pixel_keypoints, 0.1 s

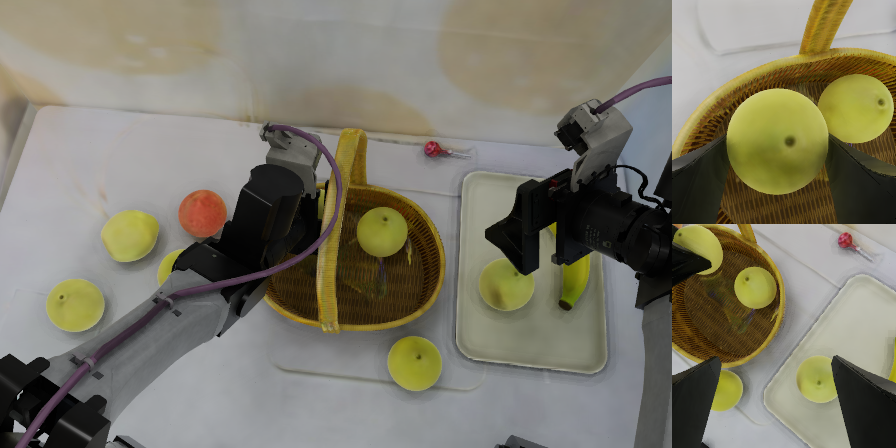R 209 -8 681, -53 -35 77, 84 -38 39, 84. L -30 -13 834, 37 -44 82, 93 22 -30, 67. Camera 864, 2 -40 -92

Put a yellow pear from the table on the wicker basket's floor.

R777552500648517499717463501 L443544505508493504458474502
